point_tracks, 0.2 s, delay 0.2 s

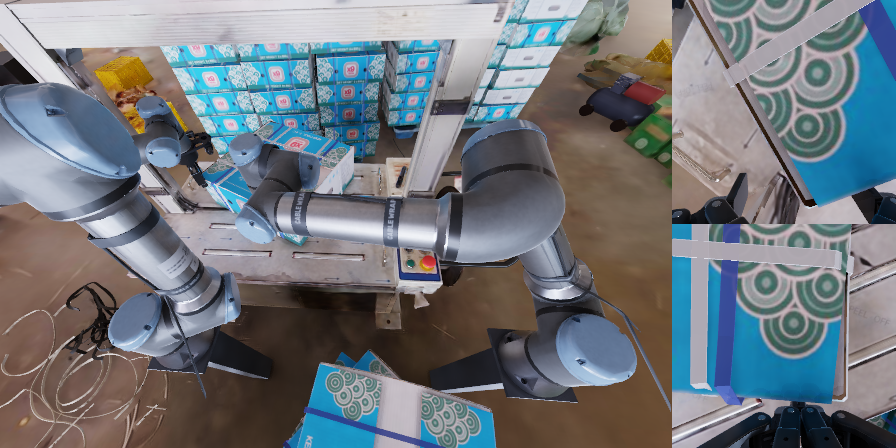R -170 -1 774, 8 53 84, 90 33 -29, 0. L -520 -177 922, -6 46 89, 53 77 -36, 88. Camera 757, -4 -60 -80
0: (272.6, 201.1, 0.673)
1: (281.2, 222.7, 0.777)
2: (286.4, 224.8, 0.771)
10: (186.8, 156.4, 0.815)
11: (206.6, 188.4, 0.902)
12: (197.7, 168.9, 0.941)

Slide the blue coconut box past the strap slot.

0: (273.7, 197.7, 0.679)
1: (282.2, 219.4, 0.783)
2: (287.3, 221.4, 0.777)
10: (186.9, 154.1, 0.816)
11: (206.8, 186.2, 0.904)
12: (197.8, 166.8, 0.942)
